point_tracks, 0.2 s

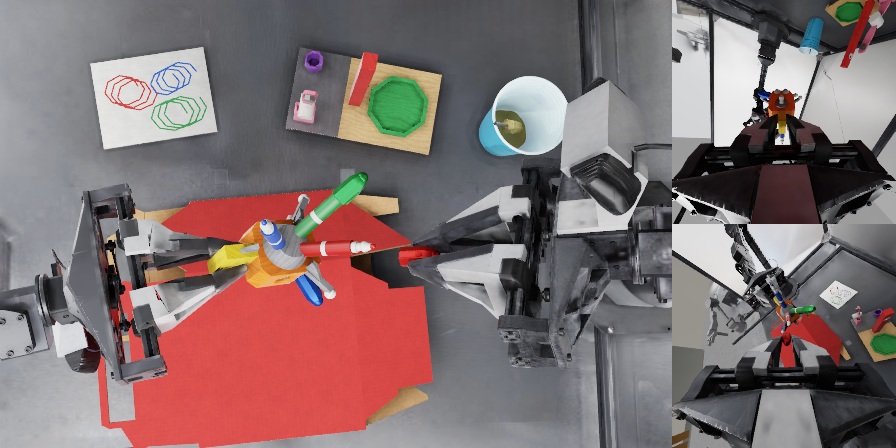R 67 23 483, -88 5 46, 27 -75 60, 15. L -87 30 531, 95 -20 26, -27 -92 28, 12. Camera 867, 7 -6 -100
0: (598.7, 249.9, 0.427)
1: (421.8, 273.5, 0.472)
2: (430.5, 237.3, 0.493)
10: (77.1, 293.9, 0.500)
11: (226.2, 243.1, 0.535)
12: (234.8, 279.4, 0.526)

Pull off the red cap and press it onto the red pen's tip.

0: (589.6, 248.3, 0.428)
1: (415.9, 262.8, 0.478)
2: (421.3, 241.8, 0.490)
10: (75.8, 295.4, 0.500)
11: (226.7, 252.3, 0.534)
12: (232.0, 275.2, 0.529)
